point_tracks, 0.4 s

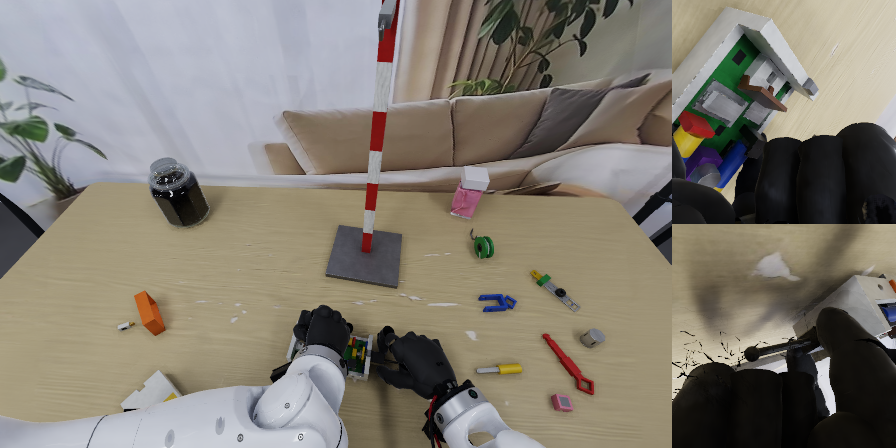R 84 252 568, -83 22 51, -19 74 -64, 18, tips 13 -135 200, 20 -152 189, -4 -128 129, 4 -129 100, 23 -132 101. L -37 235 591, -24 62 75, 21 -72 66, 68, tips -41 112 201, -23 200 197, -21 139 96, -6 135 87, 10 128 81. Camera 621, -1 -68 -74
0: (446.1, 359.0, 0.508)
1: (381.8, 348.6, 0.581)
2: (379.7, 369.7, 0.556)
3: (0.013, -0.135, 0.200)
4: (0.020, -0.152, 0.189)
5: (-0.004, -0.128, 0.129)
6: (0.004, -0.129, 0.100)
7: (0.023, -0.132, 0.101)
10: (330.9, 321.8, 0.501)
11: (322.3, 323.7, 0.620)
12: (310.8, 368.4, 0.562)
13: (-0.041, 0.112, 0.201)
14: (-0.023, 0.200, 0.197)
15: (-0.021, 0.139, 0.096)
16: (-0.006, 0.135, 0.087)
17: (0.010, 0.128, 0.081)

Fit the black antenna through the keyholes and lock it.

0: (443.6, 358.2, 0.509)
1: (379.2, 352.8, 0.576)
2: (378.1, 363.8, 0.563)
10: (331.5, 322.2, 0.502)
11: (320.1, 334.6, 0.606)
12: (314.3, 356.9, 0.577)
13: (-0.042, 0.112, 0.201)
